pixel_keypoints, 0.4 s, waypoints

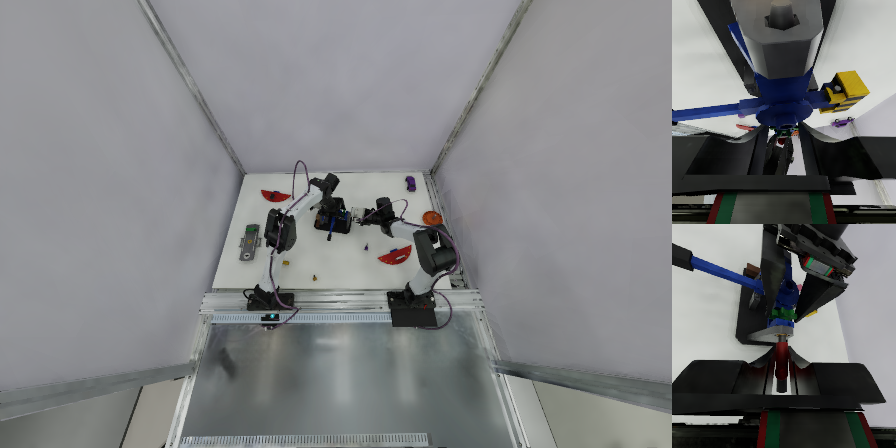R 94 -40 1017, -81 -14 58, 15 -99 -3, 18. L 29 -53 1025, 29 39 87, 18 -92 35, 44. Camera 970, -2 -49 -87

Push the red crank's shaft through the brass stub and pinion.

R541492500518490500520485500 L499466500507474503505495497
